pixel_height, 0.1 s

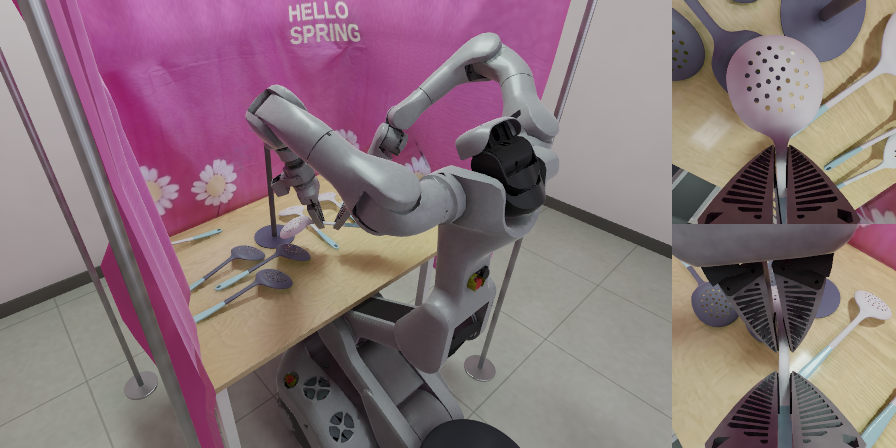R 5 774 1129, -44 90 3, 5 -1 100, 15. L -49 771 1131, 30 95 9, 6 -12 99, 15. Camera 897, 0 57 83, 100 0 0

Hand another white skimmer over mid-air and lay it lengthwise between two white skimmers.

R338224123500500500485 L321223126500500500529
